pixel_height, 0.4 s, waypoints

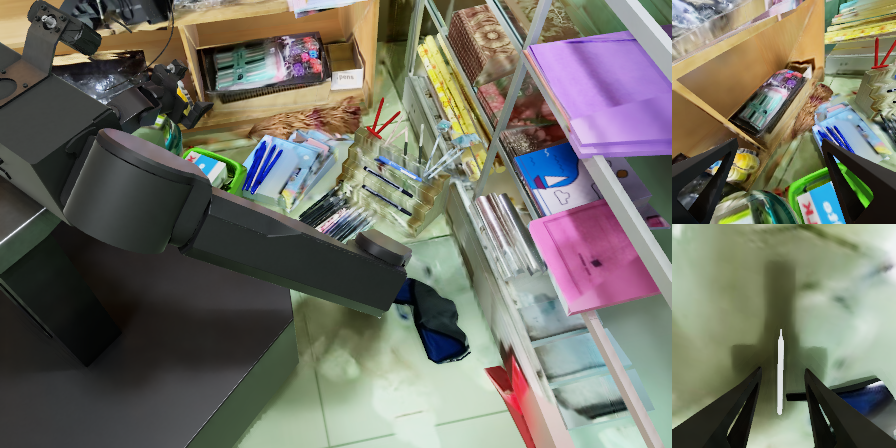R 77 1168 628, -7 99 13, 88 0 47, 49. L -328 890 1013, 54 39 75, 69 30 -66, 99. Camera 1181, 0 81 58, 100 0 0

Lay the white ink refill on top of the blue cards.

R368295013500500500456
